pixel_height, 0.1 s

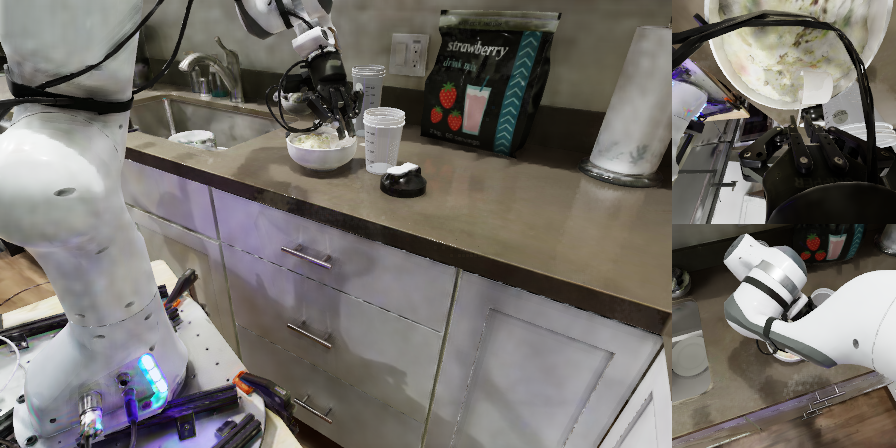R 23 252 809, 29 79 -54, 87 2 49, 20. Camera 352, 0 51 86, 100 0 0

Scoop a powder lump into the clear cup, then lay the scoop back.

R348138089503499499499
